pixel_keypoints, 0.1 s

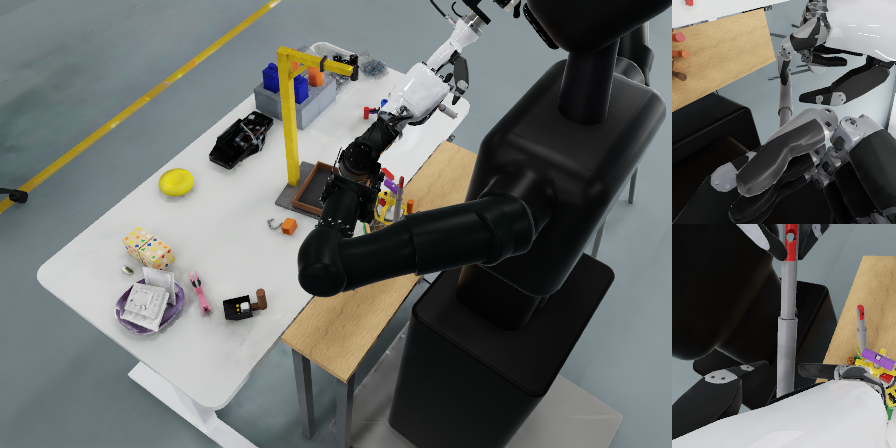R 233 -253 1192, 11 99 -2, -92 11 38, 24, tips -15 121 191, -16 173 200, -26 128 150, -48 134 143, -69 139 137. L 202 -236 1118, 57 13 81, 56 -78 -27, 10, tips 57 140 189, 60 173 199, 60 135 146, 80 139 136, 101 145 128. Camera 1143, 0 -62 -78

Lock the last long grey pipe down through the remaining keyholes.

R602221500620301499596308501t500501500i500499500 L573294500603317501597330499t500500500i500500500
